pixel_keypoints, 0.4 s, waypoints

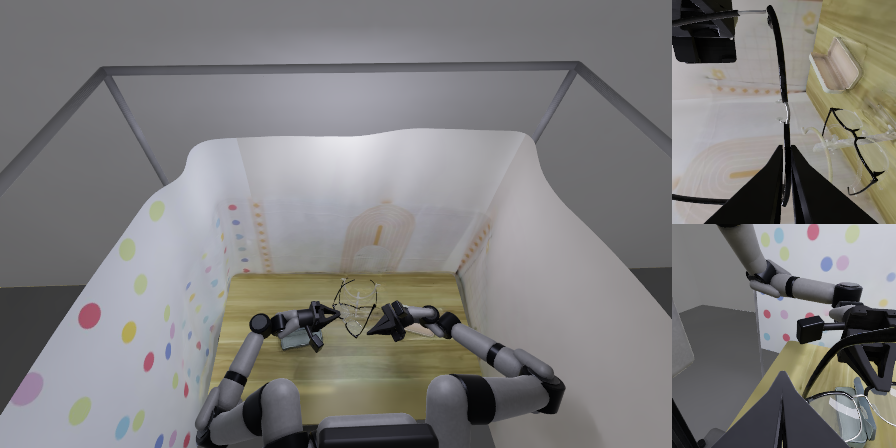R 104 329 970, -92 33 -21, -39 -71 59, 0. L 2 302 1070, 94 -2 34, -23 68 70, 6. Camera 1277, 1 -64 -77

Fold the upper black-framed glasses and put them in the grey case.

R569639500536666501534657501 L466640498500635495502631502
